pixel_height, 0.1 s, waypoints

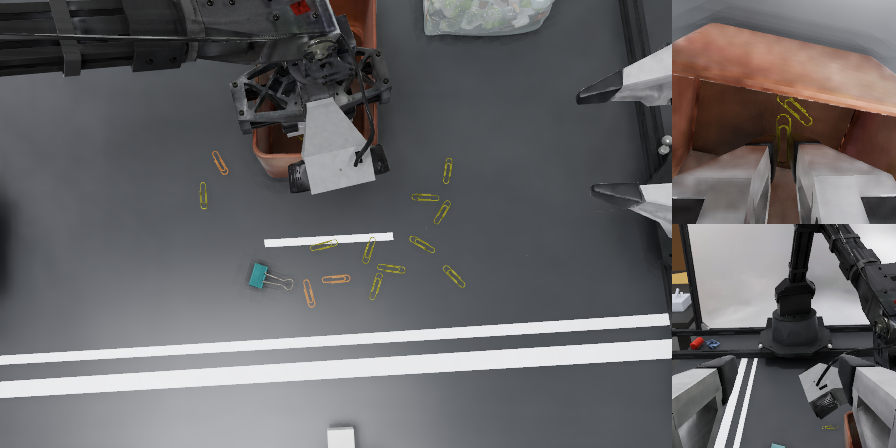R 177 385 139, -100 -7 -6, -6 1 100, 57. L -18 652 255, -2 100 0, -97 -2 -24, 6. Camera 714, 1 98 21, 100 -1 0

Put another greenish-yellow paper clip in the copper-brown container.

R602141329500500500500 L314121066500500499494
